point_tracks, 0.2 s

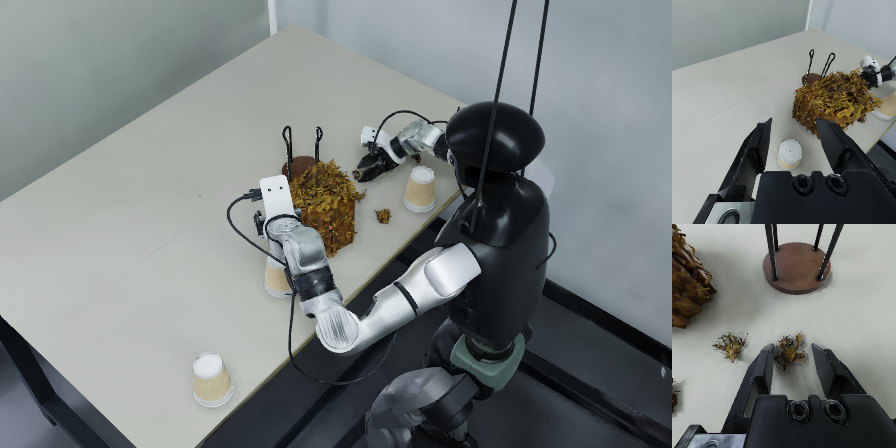R 62 -119 1659, -74 45 49, 0 -73 68, 40. L -112 -23 1297, -22 -28 93, 97 -20 17, 49. Camera 1145, 0 -68 -73
0: (402.6, 147.3, 1.599)
1: (362.6, 182.1, 1.638)
2: (362.1, 164.6, 1.679)
10: (285.2, 230.1, 1.185)
11: (293.4, 207.8, 1.303)
12: (256.5, 215.1, 1.291)

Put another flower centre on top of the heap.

0: (402.9, 148.8, 1.601)
1: (363.5, 183.0, 1.643)
2: (362.9, 167.7, 1.679)
10: (285.2, 230.1, 1.185)
11: (293.6, 207.7, 1.303)
12: (256.3, 215.1, 1.291)
